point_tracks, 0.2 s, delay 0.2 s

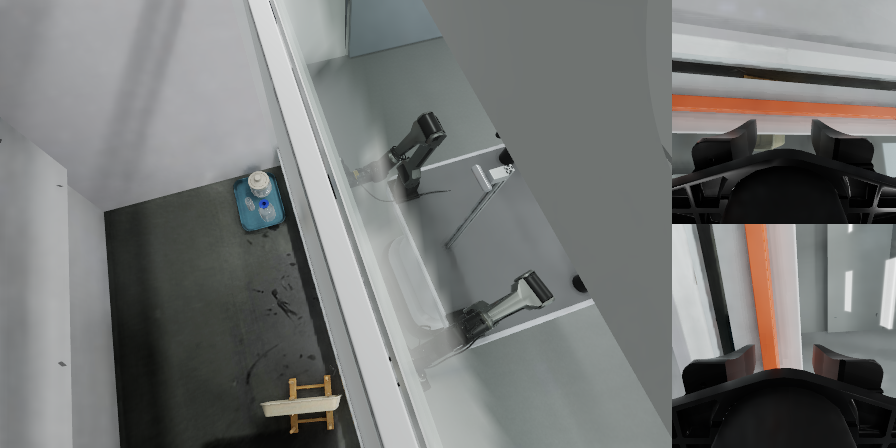R -60 -122 1366, -95 32 -6, -9 -44 -89, 57. L 165 438 1098, -73 59 35, 49 80 -35, 58. Camera 1325, 0 -39 -92
0: (350.5, 180.3, 1.374)
1: (320.7, 195.9, 1.400)
2: (318.0, 184.9, 1.332)
10: (425.5, 354.4, 1.056)
11: (399.6, 386.2, 1.085)
12: (385.3, 361.2, 1.112)

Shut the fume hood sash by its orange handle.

0: (351.7, 181.6, 1.384)
1: (322.6, 197.0, 1.418)
2: (319.4, 187.7, 1.346)
10: (425.6, 354.4, 1.056)
11: (399.7, 386.3, 1.085)
12: (385.3, 361.2, 1.112)
